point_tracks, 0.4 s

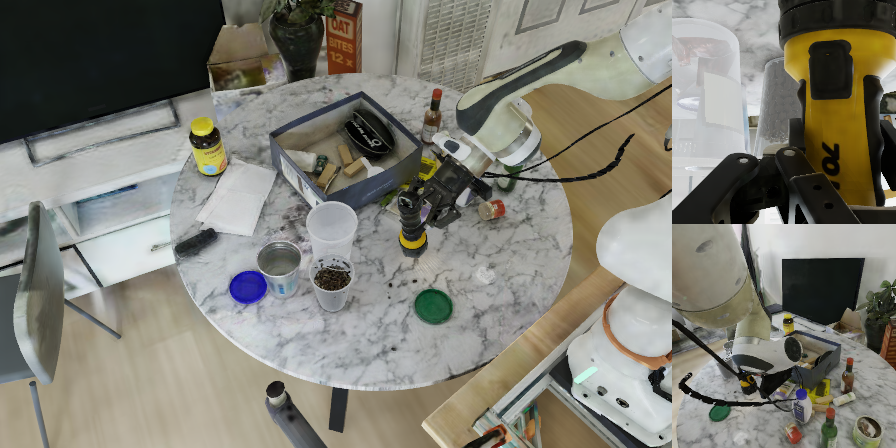R 169 4 1200, -62 76 18, 60 62 -52, 43. Camera 1091, 0 -61 -79
0: (447.4, 184.1, 1.178)
1: (402.4, 217.0, 1.216)
2: (421.4, 234.5, 1.183)

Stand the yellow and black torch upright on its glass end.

0: (441.8, 187.5, 1.205)
1: (406.1, 227.9, 1.207)
2: (414.4, 233.5, 1.197)
